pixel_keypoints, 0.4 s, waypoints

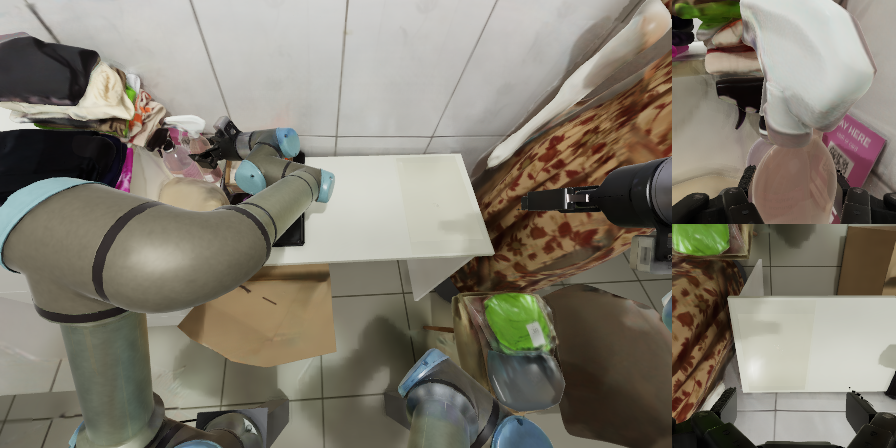R 349 -35 464, -7 -1 100, -100 2 -7, 88. L -403 -219 835, -92 -5 39, 26 -83 49, 60. Camera 806, 3 -46 -89

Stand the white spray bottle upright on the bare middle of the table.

L393358360371348380360361403
